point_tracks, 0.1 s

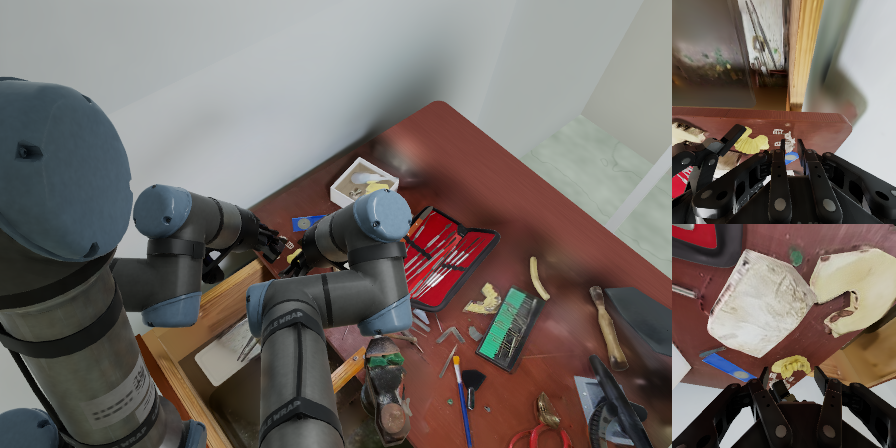R -79 68 953, -48 26 84, -44 76 -48, 72. L -113 29 970, 41 15 90, -66 -63 41, 23. Camera 851, 0 -54 -84
0: (322.8, 246.0, 0.852)
1: (305.2, 241.2, 0.975)
2: (281.3, 280.4, 0.930)
10: (239.4, 230.5, 0.862)
11: (269.4, 232.2, 0.979)
12: (283.1, 246.6, 0.961)

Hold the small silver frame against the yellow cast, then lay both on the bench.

0: (326.6, 242.8, 0.837)
1: (308.2, 238.3, 0.960)
2: (284.0, 278.2, 0.916)
10: (233.7, 228.8, 0.848)
11: (264.8, 230.9, 0.965)
12: (278.5, 245.4, 0.948)
